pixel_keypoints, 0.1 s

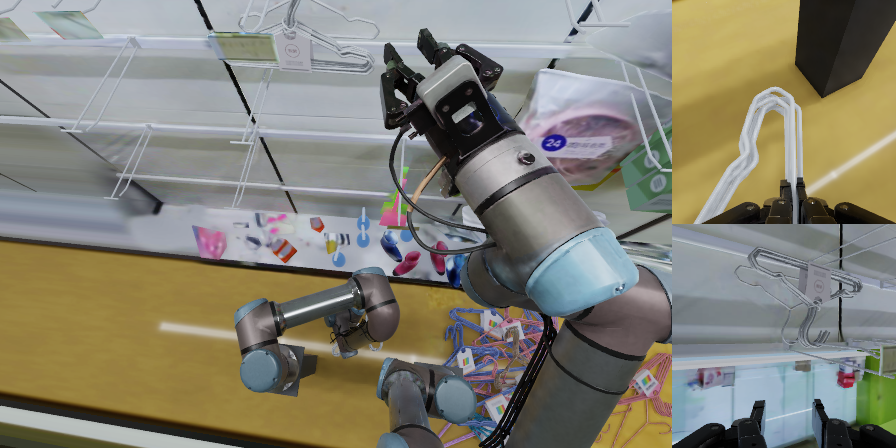R 85 -209 377, -38 -84 38, -92 38 -9, 41. L 35 593 1672, -22 69 69, -79 -54 29, 5. Camera 1883, -8 -38 -92

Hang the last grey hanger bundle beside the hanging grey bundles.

R624348501592229500550252501 L511644481506659481508661484
